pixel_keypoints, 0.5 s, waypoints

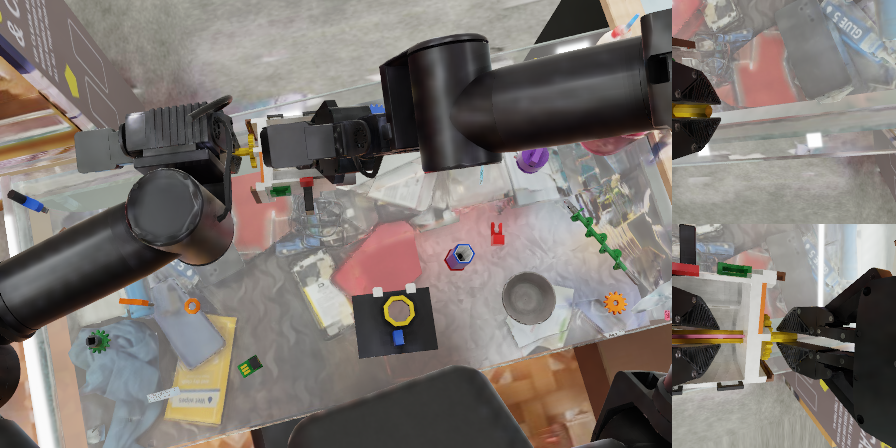R -55 -107 925, -48 -5 87, -10 -99 -11, 12. L -148 -98 927, 9 -3 100, -11 -99 -2, 11. Camera 961, 0 -20 -98

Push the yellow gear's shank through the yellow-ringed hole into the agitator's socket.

R503378500461396499460375501 L366384501394381500397409500
